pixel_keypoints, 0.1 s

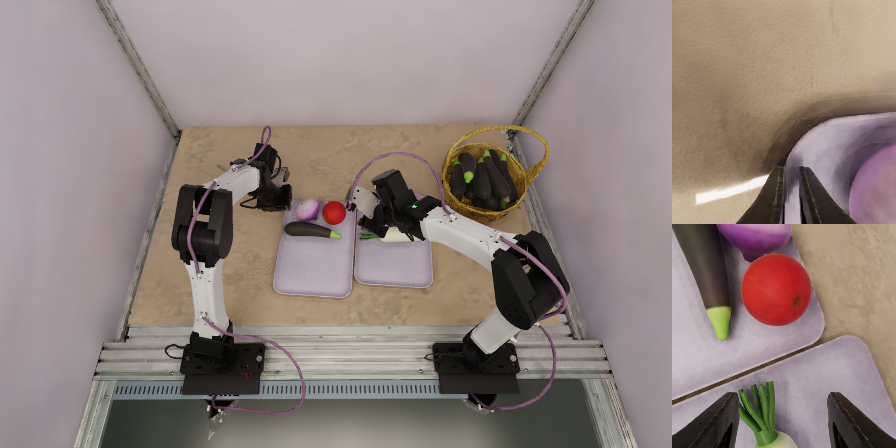R 76 -24 968, -42 -1 91, 43 -89 18, 48. L -150 -50 1107, 30 32 90, 95 -8 -29, 11. Camera 954, -1 -49 -87

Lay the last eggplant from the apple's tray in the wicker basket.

R522492507496513506504472503 L432458508452483509446483505
